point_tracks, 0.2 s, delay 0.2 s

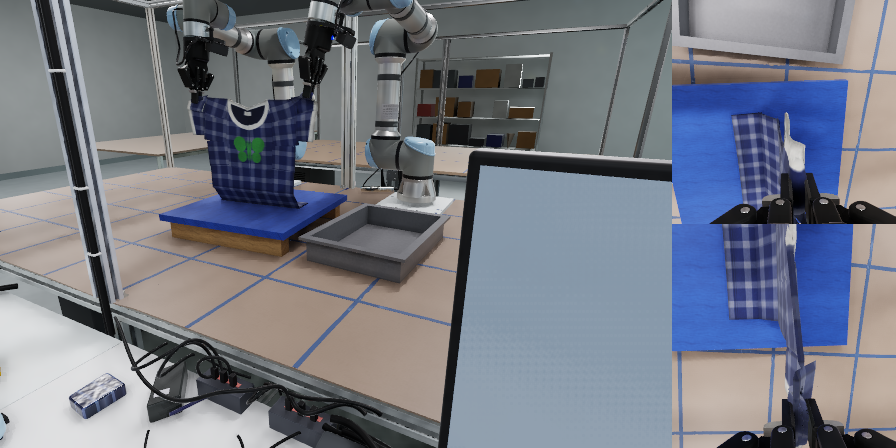R -433 -387 1195, -8 97 23, -39 19 -90, 12. L -76 -357 1048, -22 93 28, -38 18 -91, 12. Camera 411, 0 -95 -31
0: (196.6, 58.2, 1.167)
1: (200.4, 100.0, 1.210)
2: (193.0, 98.9, 1.181)
10: (317.2, 46.3, 1.014)
11: (305.5, 92.4, 1.034)
12: (310.7, 93.9, 1.063)

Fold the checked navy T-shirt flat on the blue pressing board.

0: (191.3, 65.4, 1.151)
1: (193.2, 107.4, 1.186)
2: (188.4, 106.7, 1.167)
10: (313.2, 54.7, 0.999)
11: (301.8, 101.4, 1.021)
12: (305.2, 102.3, 1.039)
